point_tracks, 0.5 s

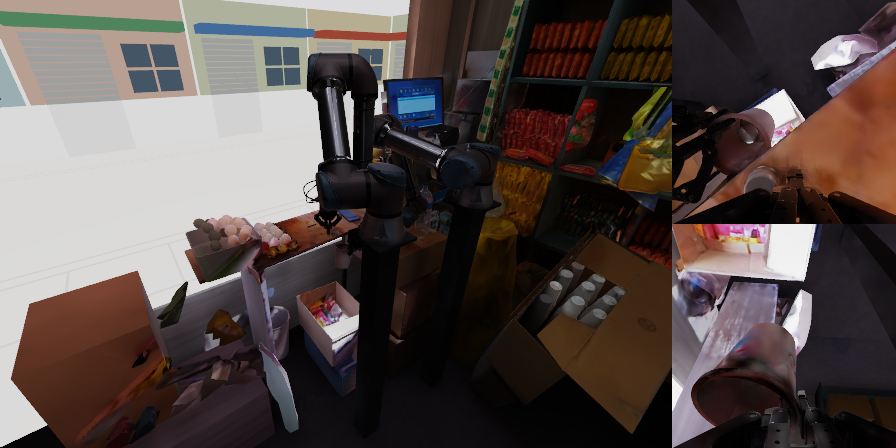R 61 128 1392, -60 80 -5, 61 41 -68, 10. L -36 33 1405, 1 88 48, -100 -2 4, 1. Camera 717, 0 -88 -48
0: (364.9, 231.1, 1.398)
1: (347.2, 250.5, 1.402)
2: (351.4, 253.6, 1.381)
10: (327.8, 207.7, 1.347)
11: (326.1, 231.0, 1.406)
12: (330.5, 231.1, 1.405)

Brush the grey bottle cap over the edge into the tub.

0: (364.9, 231.1, 1.398)
1: (347.9, 251.0, 1.398)
2: (350.7, 253.1, 1.385)
10: (334.9, 207.4, 1.350)
11: (332.8, 230.5, 1.410)
12: (336.9, 231.1, 1.405)
